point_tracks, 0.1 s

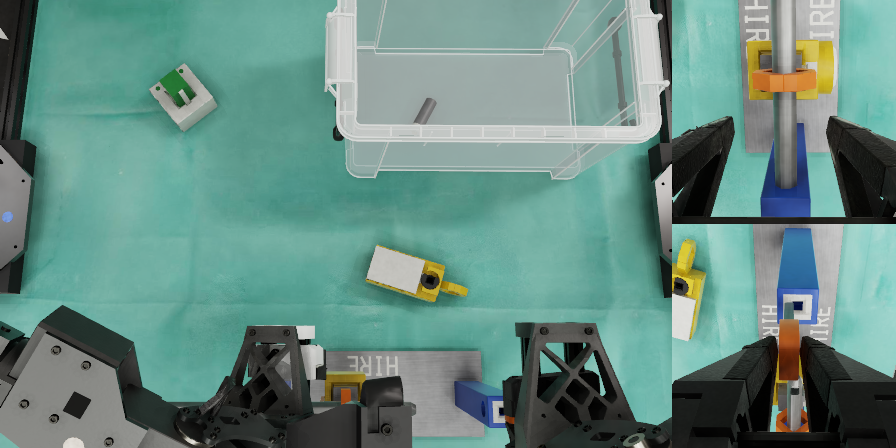R 150 154 451, 1 16 99, 0 99 -16, 9. L -18 167 505, 36 16 92, -1 99 -17, 51. Camera 687, -1 -19 -98
0: (587.2, 452.6, 0.333)
1: (522.3, 397.3, 0.454)
2: (524.2, 435.2, 0.449)
10: (249.7, 435.0, 0.395)
11: (315.7, 451.9, 0.499)
12: (316.6, 368.9, 0.511)

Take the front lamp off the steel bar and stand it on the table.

0: (591.6, 456.8, 0.328)
1: (523.6, 406.7, 0.448)
2: (525.2, 433.0, 0.444)
10: (254.4, 437.8, 0.383)
11: (326.3, 459.3, 0.484)
12: (327.0, 372.4, 0.498)
